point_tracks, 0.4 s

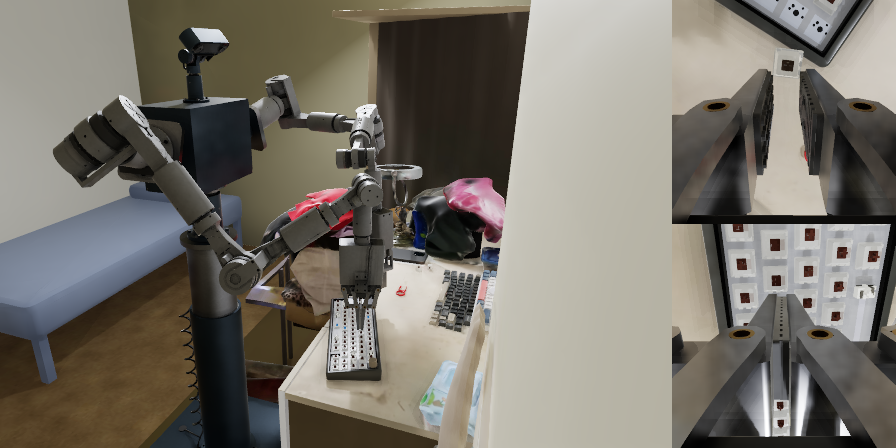R 55 224 1092, 0 94 34, -100 -2 4, 0. L 112 147 1236, 9 94 34, -50 -25 83, 14. Camera 639, 0 -94 -34
0: (361.2, 274.3, 1.052)
1: (364.5, 321.9, 1.092)
2: (355.8, 321.7, 1.093)
10: (376.8, 237.7, 1.196)
11: (375.8, 278.5, 1.250)
12: (383.2, 283.1, 1.222)

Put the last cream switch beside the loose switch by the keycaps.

0: (359.7, 260.9, 1.024)
1: (372.4, 310.5, 1.063)
2: (345.5, 310.0, 1.066)
10: (402.7, 225.1, 1.261)
11: (401.4, 264.8, 1.313)
12: (407.5, 267.9, 1.291)
